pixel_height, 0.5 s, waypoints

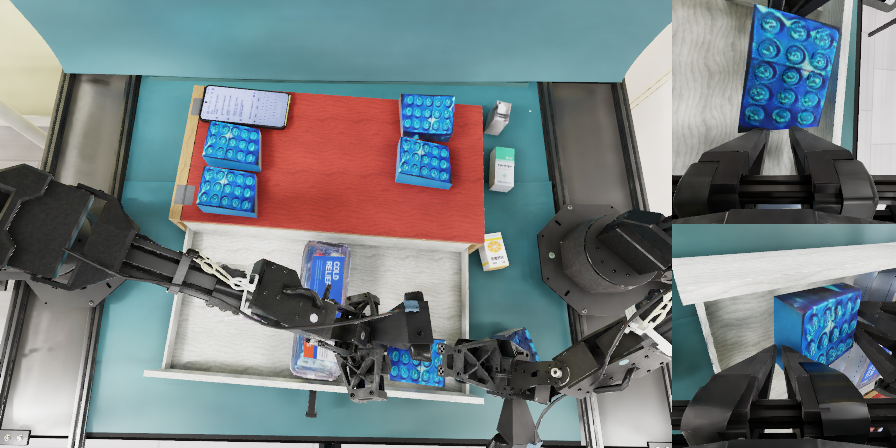R 182 725 -12, -49 87 10, -87 -50 5, 0. L 82 729 -14, 48 85 -23, 2 -27 -96, 17. Camera 806, 1 96 28, 100 -1 0

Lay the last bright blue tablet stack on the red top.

R452315130499500502500 L393314129499500497501
